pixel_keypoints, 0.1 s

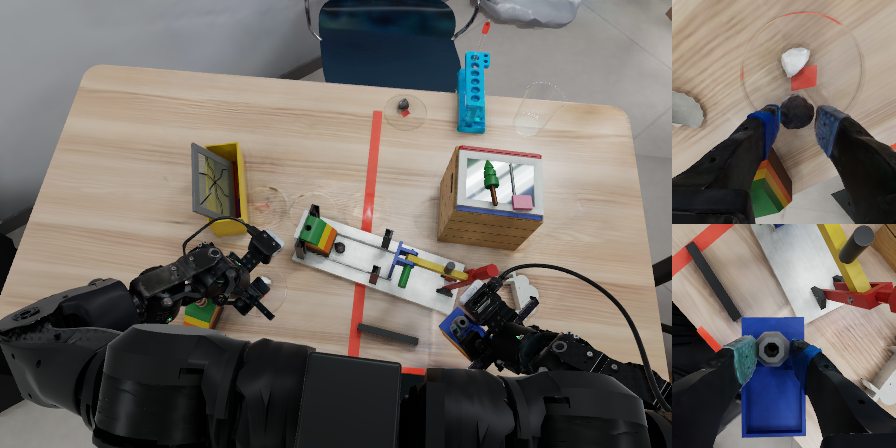R 195 155 745, -39 -6 92, 73 -63 27, 22. L -152 116 842, 11 26 96, 73 64 -25, 24. Camera 863, 0 -39 -92

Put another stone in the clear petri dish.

R681682500620655504628642496 L393586510418605512411594505
